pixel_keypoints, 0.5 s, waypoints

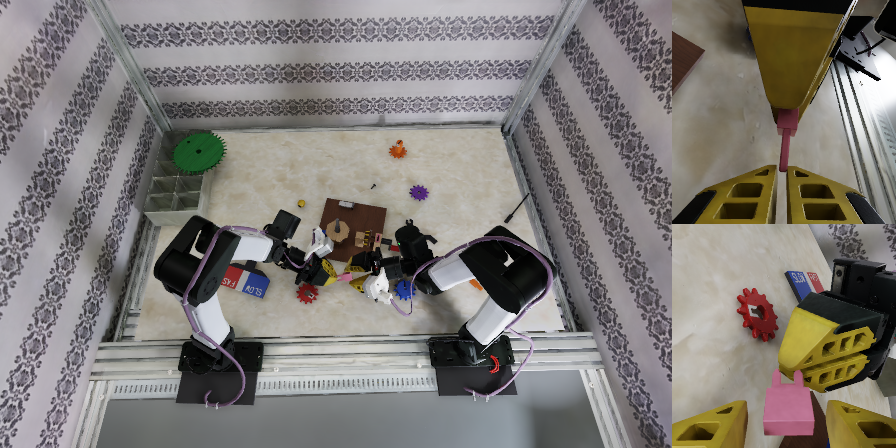R 38 132 952, -94 21 28, -31 -85 -42, 38. L -9 139 959, 88 44 19, -4 46 -89, 3. Camera 957, -1 -50 -87

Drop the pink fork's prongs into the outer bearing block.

R560564500517585496512568504 L455551500496582503497577496
